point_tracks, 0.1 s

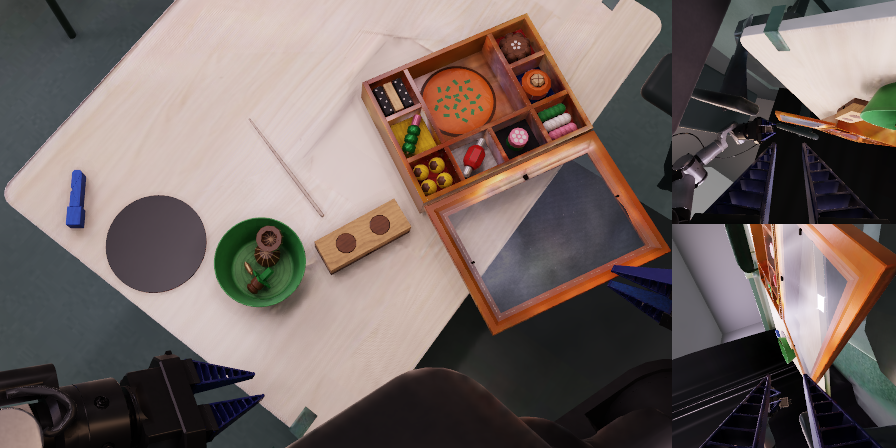R 345 65 1014, -84 -37 40, 14 56 82, 34. L -99 191 961, 81 -6 58, -42 -75 51, 28. Camera 1105, 0 -27 -96
0: (719.1, 318.5, 0.966)
1: (621.8, 266.1, 0.992)
2: (615.7, 288.6, 1.036)
10: (153.1, 408.0, 0.891)
11: (243.3, 371.2, 0.973)
12: (258.3, 406.5, 0.948)

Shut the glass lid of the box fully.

0: (712.5, 347.8, 0.988)
1: (623.1, 286.5, 1.017)
2: (616.7, 306.8, 1.062)
10: (153.1, 408.1, 0.891)
11: (243.2, 371.1, 0.973)
12: (258.4, 406.7, 0.948)
